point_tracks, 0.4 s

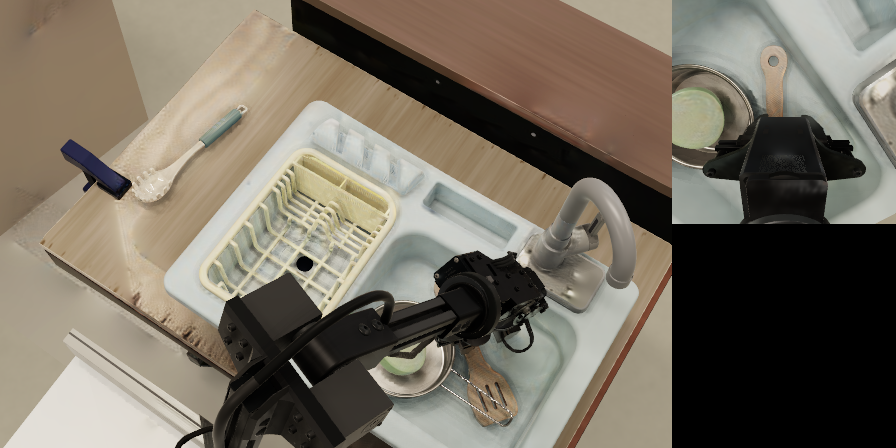R 143 110 852, -2 35 94, 95 -29 13, 31. Camera 868, 0 -43 -90
0: (504.6, 302.3, 0.740)
1: (456.0, 342.2, 0.849)
2: (503.3, 326.6, 0.855)

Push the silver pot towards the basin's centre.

0: (499.5, 301.1, 0.738)
1: (451.3, 341.7, 0.847)
2: (500.8, 325.1, 0.854)
